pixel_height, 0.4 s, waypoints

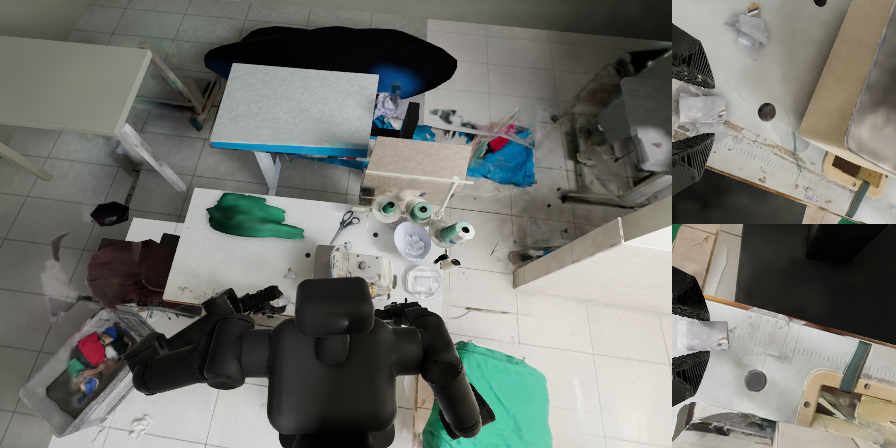R 203 1411 101, -14 99 -2, -13 0 99, 29. L -230 1403 170, 47 87 16, 33 0 -94, 43. Camera 1451, -1 94 34, 100 1 0

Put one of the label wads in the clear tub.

R403307087505551513490 L283301047500500500501
